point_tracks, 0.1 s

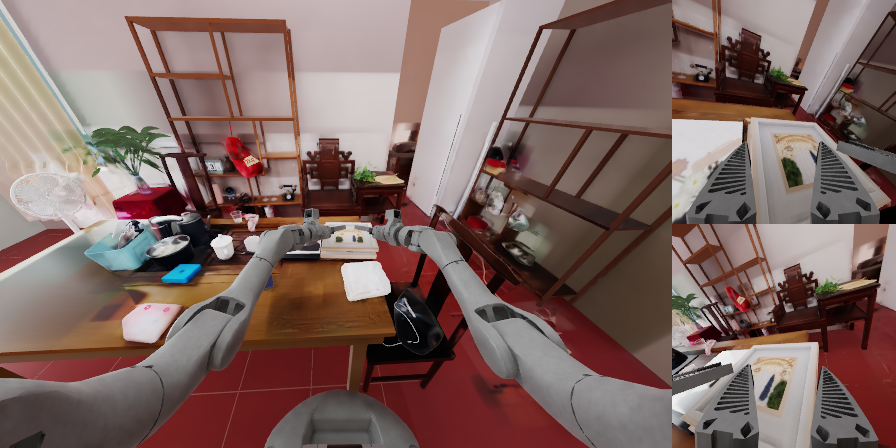R 154 24 927, -37 -7 93, 92 14 37, 118. L -18 23 929, 39 -6 92, 91 -12 -40, 119. Base. Camera 632, 0 -84 -54
0: (382.2, 231.5, 0.816)
1: (355.0, 227.1, 0.901)
2: (379.4, 230.8, 0.953)
10: (320.7, 231.0, 0.819)
11: (345.5, 227.0, 0.901)
12: (319.8, 230.1, 0.957)
base: (0.000, 0.000, 0.000)

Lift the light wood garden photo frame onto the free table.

0: (382.0, 231.4, 0.818)
1: (354.9, 227.0, 0.903)
2: (379.2, 230.6, 0.955)
10: (320.6, 230.8, 0.821)
11: (345.2, 226.9, 0.904)
12: (319.6, 230.1, 0.959)
